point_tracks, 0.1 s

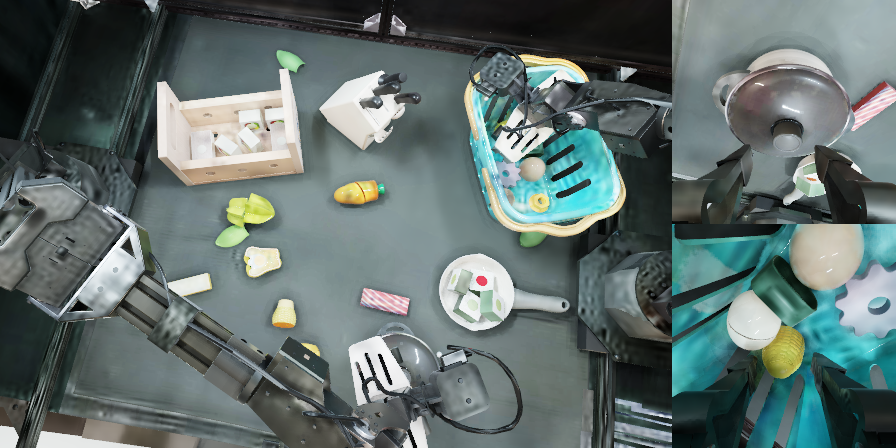R 299 -167 746, -7 -11 99, -66 75 4, 42. L 91 215 584, 39 8 92, -35 -91 23, 51. Camera 720, 0 -24 -97
0: (546.7, 118.2, 0.627)
1: (520.4, 113.8, 0.745)
2: (496.2, 141.2, 0.747)
10: (375.7, 410.0, 0.474)
11: (392.9, 356.8, 0.592)
12: (413.0, 408.8, 0.576)

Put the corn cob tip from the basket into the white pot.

0: (545.2, 119.7, 0.632)
1: (519.2, 115.8, 0.750)
2: (495.8, 142.3, 0.753)
10: (374.9, 406.6, 0.482)
11: (391.2, 354.5, 0.601)
12: (410.9, 404.9, 0.585)
